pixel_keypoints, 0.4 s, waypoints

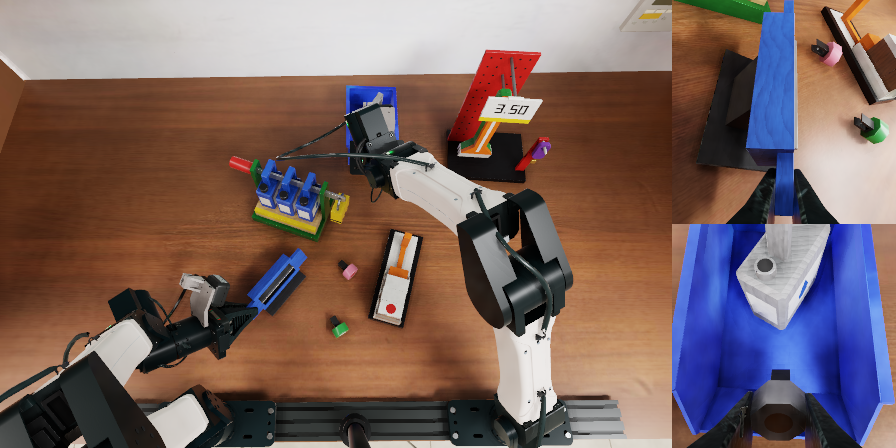R 78 -151 853, 1 -30 96, 100 0 -1, 27. L -156 158 737, 75 -22 62, 66 33 -68, 8. Camera 790, -1 -37 -93

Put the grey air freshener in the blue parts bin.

R541407525528394521544394521 L350668501418635506412628499
